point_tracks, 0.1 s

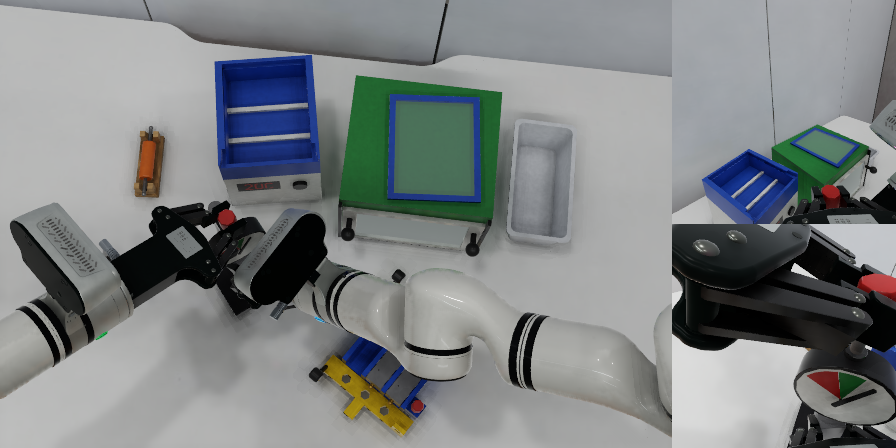R -102 41 958, -59 -15 79, 56 -78 27, 22. L -109 -2 836, 67 -46 58, 68 70 -23, 18. Camera 1025, 0 -32 -95
0: (305.3, 282.3, 0.863)
1: (235.2, 275.1, 0.952)
2: (256.8, 245.9, 0.963)
10: (127.1, 282.3, 0.766)
11: (238.2, 235.0, 0.831)
12: (213.7, 208.6, 0.840)

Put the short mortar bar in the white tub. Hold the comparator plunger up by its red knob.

0: (305.3, 281.4, 0.859)
1: (240.9, 266.7, 0.952)
2: (251.3, 252.7, 0.957)
10: (126.8, 281.5, 0.764)
11: (232.3, 228.1, 0.832)
12: (219.2, 214.0, 0.837)
